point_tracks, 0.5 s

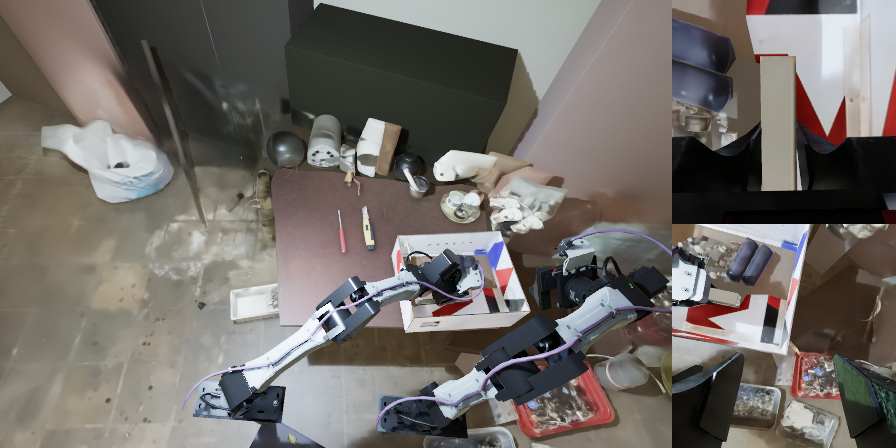R 519 147 880, -12 -26 96, 96 -26 5, 83. L 356 222 1116, 75 31 58, 7 84 -54, 28. Camera 1093, 3 -54 -84
0: (588.6, 308.7, 0.765)
1: (529.9, 290.5, 0.878)
2: (569.7, 279.0, 0.882)
10: (428.0, 287.8, 1.047)
11: (453.5, 303.5, 1.104)
12: (449.8, 288.8, 1.129)

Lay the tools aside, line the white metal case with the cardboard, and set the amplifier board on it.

0: (588.6, 308.7, 0.765)
1: (529.7, 290.5, 0.878)
2: (569.9, 278.9, 0.882)
10: (428.3, 286.9, 1.041)
11: (454.5, 306.7, 1.092)
12: (448.9, 284.5, 1.131)
